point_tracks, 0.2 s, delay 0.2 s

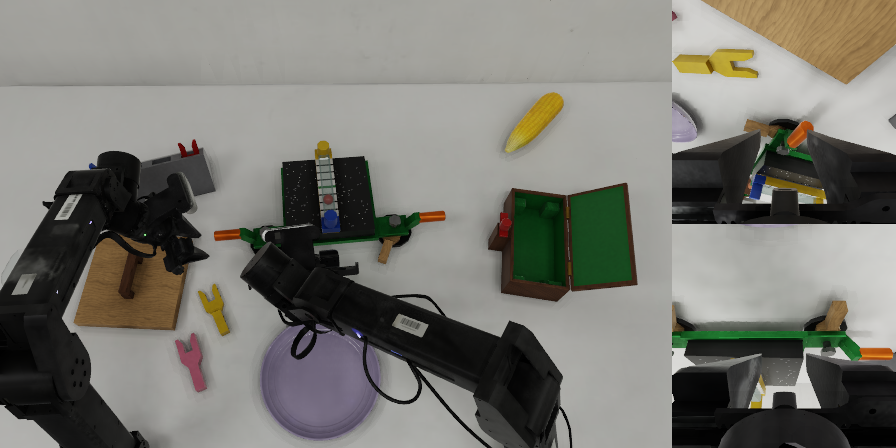R -56 62 868, -7 -25 97, -99 10 -4, 40. L -239 37 892, 51 30 80, -42 -73 54, 44. Camera 885, -2 -47 -88
0: (303.6, 286.4, 0.752)
1: (320.9, 258.7, 0.869)
2: (285.3, 262.4, 0.866)
10: (142.4, 224.2, 0.796)
11: (193.8, 231.5, 0.910)
12: (203.9, 259.3, 0.875)

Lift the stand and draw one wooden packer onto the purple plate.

0: (259.7, 292.7, 0.780)
1: (283.8, 266.8, 0.898)
2: (249.7, 269.9, 0.897)
10: (150.1, 206.0, 0.827)
11: (210.6, 213.3, 0.927)
12: (209.7, 244.9, 0.897)
